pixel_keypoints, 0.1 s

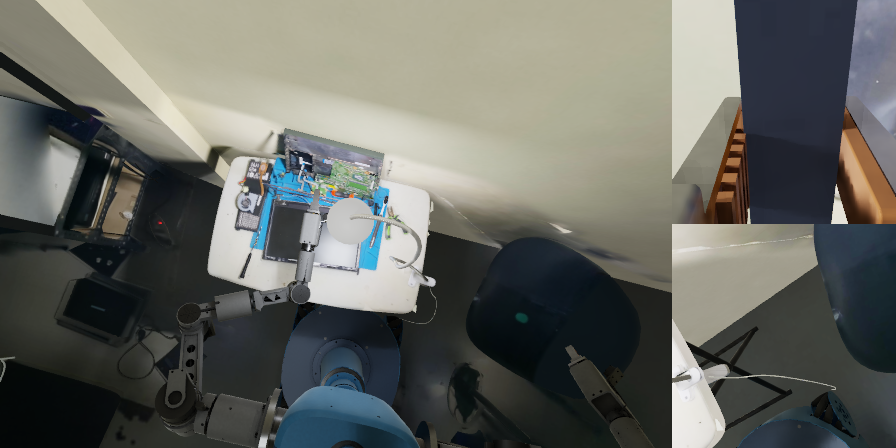R 557 314 883, 11 -38 92, 66 71 22, 68. L -56 -87 1134, 16 -98 11, 0 11 99, 18. Camera 1329, 0 -16 -99

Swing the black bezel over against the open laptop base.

R770768500 L475494483483439494484434506
